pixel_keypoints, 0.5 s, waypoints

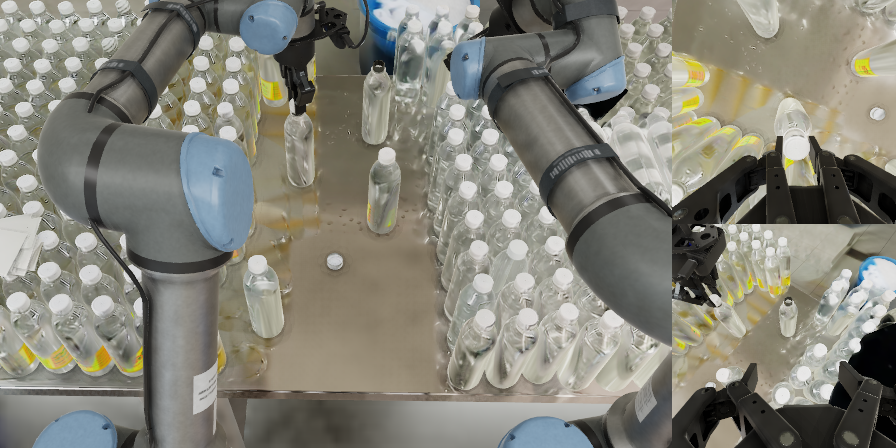R 220 -286 1094, -37 11 92, 78 -50 37, 87. L -74 -231 1232, 0 59 80, 39 74 -55, 30. Camera 1077, 0 -59 -80

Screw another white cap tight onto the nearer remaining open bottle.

R673206500608266501651230499 L458245503460326509463316496
